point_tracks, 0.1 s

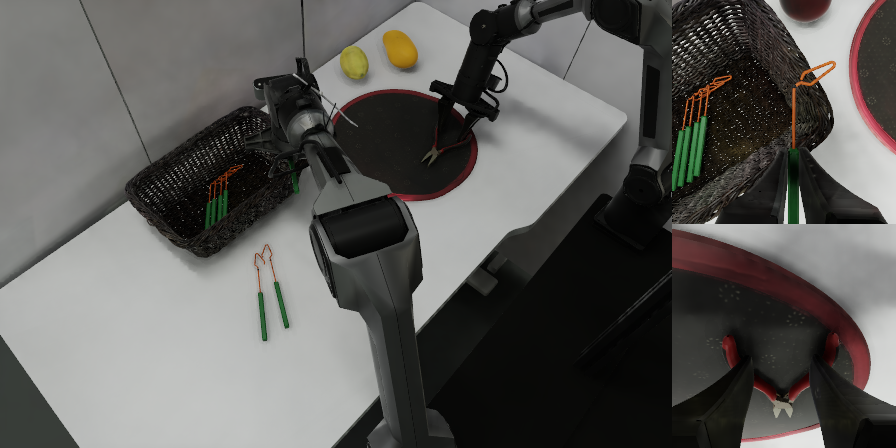R 236 -189 1103, -21 75 63, 79 51 -34, 42. L -78 -121 915, -9 19 98, 98 -16 12, 7. Camera 839, 1 -55 -84
0: (473.6, 76.8, 1.027)
1: (438.9, 124.3, 1.113)
2: (465.2, 137.9, 1.092)
10: (290.3, 126.5, 0.798)
11: (297.8, 151.4, 0.917)
12: (281.9, 153.7, 0.913)

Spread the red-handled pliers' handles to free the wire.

0: (473.5, 76.8, 1.027)
1: (437.5, 123.6, 1.114)
2: (466.7, 138.7, 1.091)
10: (261.1, 126.7, 0.799)
11: (272.5, 150.2, 0.918)
12: (260.7, 151.5, 0.916)
